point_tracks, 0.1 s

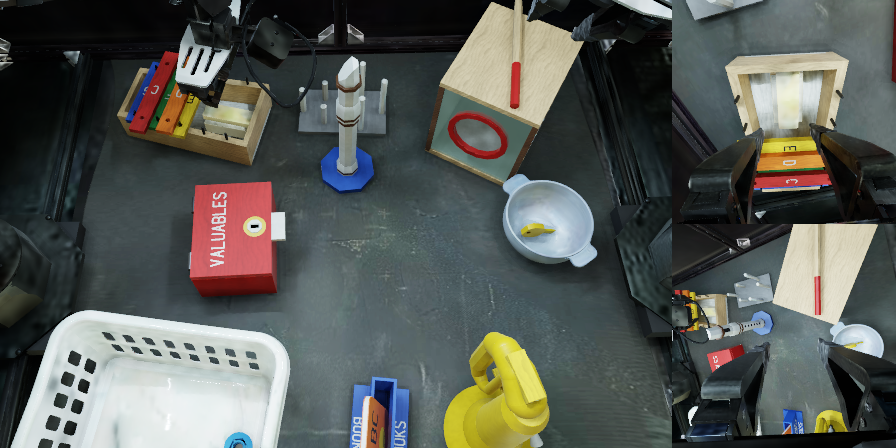R 224 -203 593, -25 1 97, 92 30 23, 45. L -171 -198 860, 1 44 90, -22 88 -43, 43. Camera 770, -1 -45 -89
0: (649.9, -29.3, 0.477)
1: (531.3, 9.4, 0.585)
2: (585.4, 34.2, 0.601)
10: (200.6, 27.7, 0.752)
11: (211.9, 105.7, 0.846)
12: (225.0, 71.9, 0.873)

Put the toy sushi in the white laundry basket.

0: (650.0, -29.0, 0.477)
1: (531.3, 9.6, 0.586)
2: (585.4, 34.4, 0.601)
10: (204.1, 33.5, 0.756)
11: (214.3, 111.1, 0.850)
12: (228.0, 76.8, 0.878)
